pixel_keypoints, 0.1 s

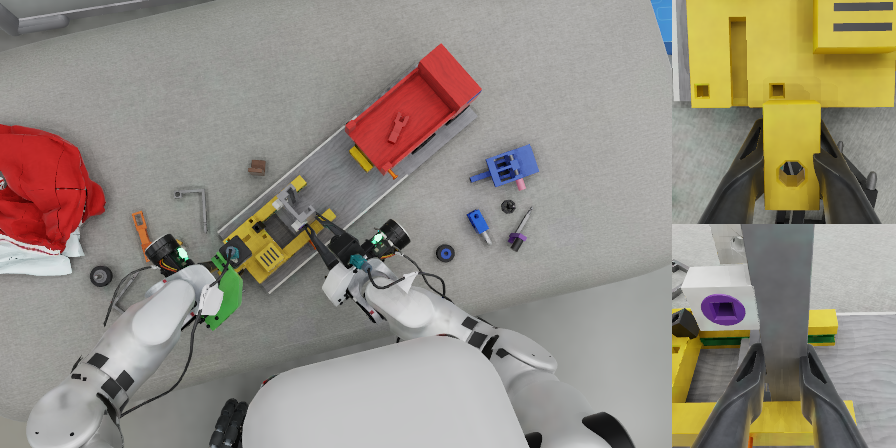R -30 -3 963, -65 -69 32, 74 -66 10, 16. L -140 60 980, 37 -25 90, 65 75 -6, 18. Camera 1023, 1 -9 -100

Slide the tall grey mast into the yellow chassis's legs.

R534596499469508500480494499 L351609500404572501394556500
